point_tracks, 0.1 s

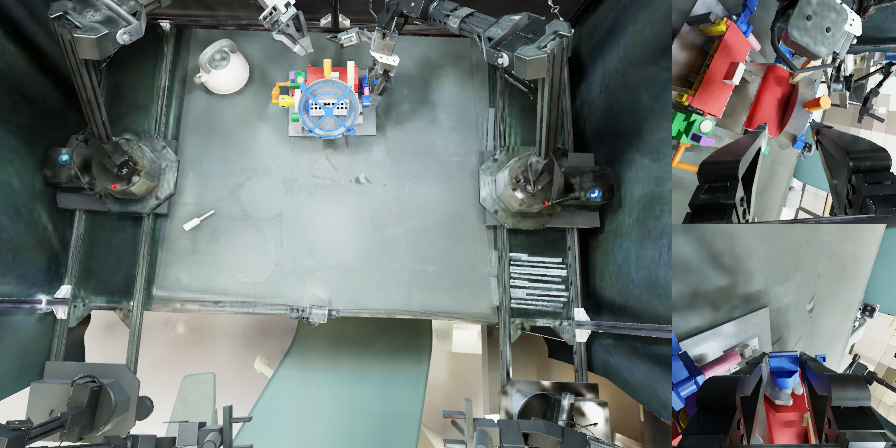R 87 -295 1000, -26 80 53, 0 55 -83, 27. L -68 -380 926, 65 64 41, 36 21 -91, 40. Camera 1016, 0 -18 -98
0: (389.6, 47.5, 0.936)
1: (372.1, 96.5, 1.019)
2: (373.6, 102.6, 0.980)
10: (265.4, 4.0, 0.877)
11: (309.0, 48.3, 0.899)
12: (301.0, 52.7, 0.953)

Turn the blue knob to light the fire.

0: (390.1, 48.5, 0.927)
1: (372.6, 97.9, 1.007)
2: (373.1, 101.2, 0.991)
